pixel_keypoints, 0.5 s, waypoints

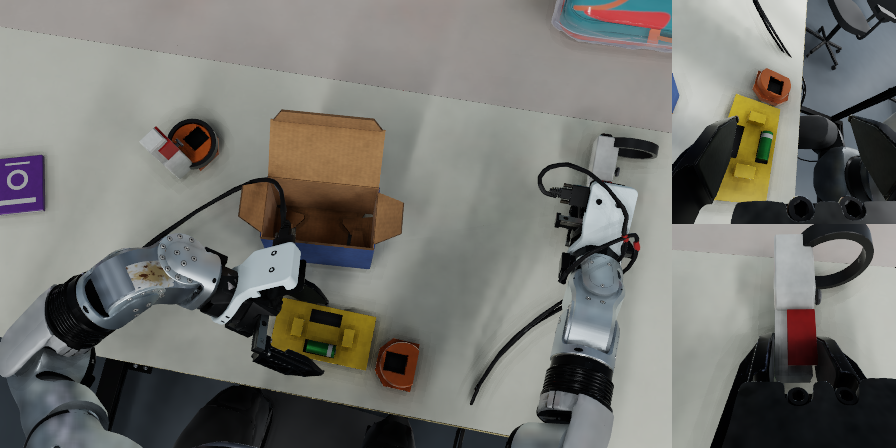R 315 -30 918, 26 -63 74, 97 19 -18, 26. L -21 114 795, 81 42 41, -5 76 -65, 80. Camera 899, 0 -25 -97

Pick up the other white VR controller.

R761572459744465462774469462 L381597500477728498484602502
